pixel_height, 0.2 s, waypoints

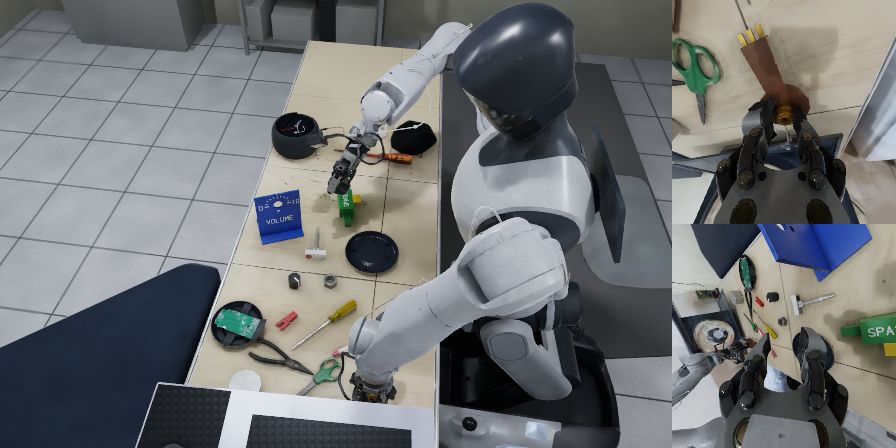R -2 945 928, -49 71 -50, 26 67 69, 40. L 86 1069 411, 0 100 -3, 93 -1 -36, 24. Camera 1122, 1 76 65, 100 -1 0

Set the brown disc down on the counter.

R333190176500500500501 L372399048500500500476
